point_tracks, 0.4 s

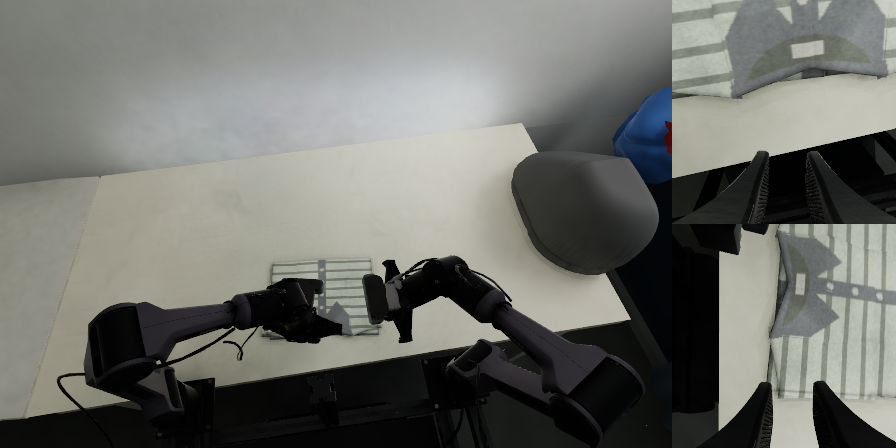R 89 181 813, -44 43 79, -14 -90 41, 22. L -63 247 848, 8 50 86, 99 4 -11, 21. Camera 968, -2 -51 -86
0: (411.3, 292.5, 0.719)
1: (379.6, 318.7, 0.805)
2: (375.9, 299.1, 0.822)
10: (298.9, 319.7, 0.745)
11: (316.8, 335.9, 0.846)
12: (298.5, 334.6, 0.850)

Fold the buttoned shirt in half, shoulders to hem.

0: (411.9, 292.8, 0.716)
1: (379.6, 318.3, 0.803)
2: (376.0, 298.9, 0.819)
10: (261.7, 317.4, 0.693)
11: (290.5, 333.8, 0.792)
12: (272.6, 327.8, 0.804)
